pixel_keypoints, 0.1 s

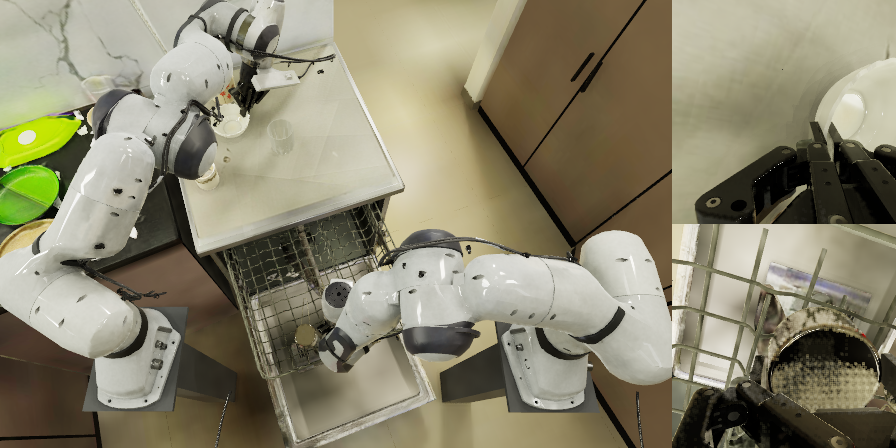R 8 311 1351, 0 42 91, -79 56 -26, 88. L -269 -330 1282, -34 64 69, -69 34 -64, 7. Camera 1051, 0 -42 -91

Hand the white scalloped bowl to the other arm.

R503635500516632500489664500 L419281502408335505413333500
